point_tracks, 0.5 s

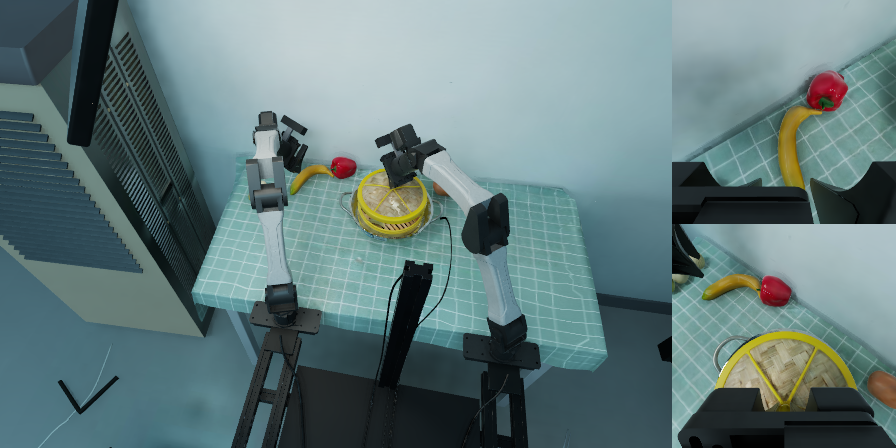R 179 -118 1324, -27 8 96, 88 -39 29, 11. L -152 -197 1477, 44 8 90, 74 53 -41, 59. Camera 1155, -1 -60 -80
0: (410.7, 178.9, 1.209)
1: (389.4, 187.9, 1.319)
2: (397.8, 184.2, 1.328)
10: (272.4, 159.7, 1.369)
11: (300.2, 172.7, 1.461)
12: (284.2, 161.8, 1.493)

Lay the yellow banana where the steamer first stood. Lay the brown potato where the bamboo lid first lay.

0: (408.3, 187.1, 1.226)
1: (389.2, 193.1, 1.339)
2: (394.6, 190.6, 1.344)
10: (272.2, 160.1, 1.369)
11: (299.9, 173.0, 1.461)
12: (283.9, 162.3, 1.493)
